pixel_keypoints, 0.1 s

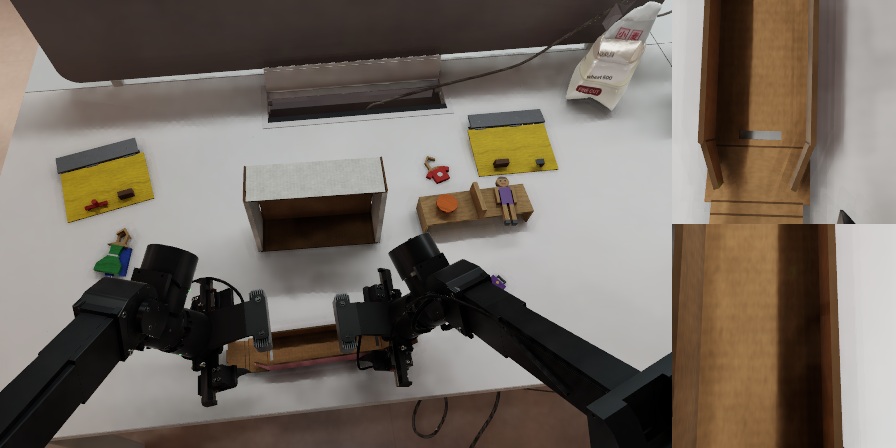R 41 179 755, -55 45 70, -10 -87 49, 53. L -137 180 707, 47 37 80, 15 86 -48, 65. Camera 756, 0 -50 -87

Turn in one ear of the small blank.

R576638500525692511523662485 L348663499407735496404644501
